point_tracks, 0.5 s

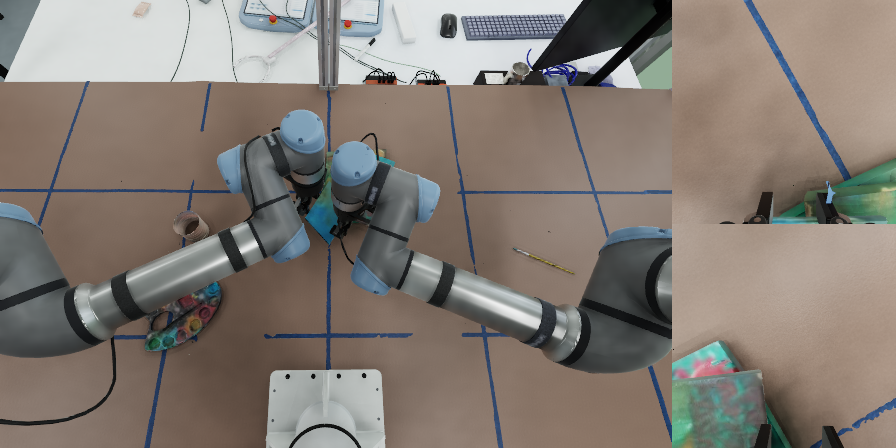R 31 0 818, 0 34 94, -51 81 -30, 45. L -70 -57 830, -4 33 94, 49 -81 31, 43. Camera 829, 2 -34 -94
0: (349.7, 205.8, 0.705)
1: (353.8, 214.1, 0.827)
2: (341.4, 234.3, 0.808)
10: (307.7, 181.8, 0.717)
11: (316.0, 193.2, 0.840)
12: (303.6, 212.0, 0.821)

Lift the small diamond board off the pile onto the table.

0: (336.3, 217.6, 0.688)
1: (342.7, 224.6, 0.810)
2: (327.5, 244.1, 0.792)
10: (300.4, 192.3, 0.708)
11: (311.5, 203.1, 0.830)
12: (296.6, 221.0, 0.812)
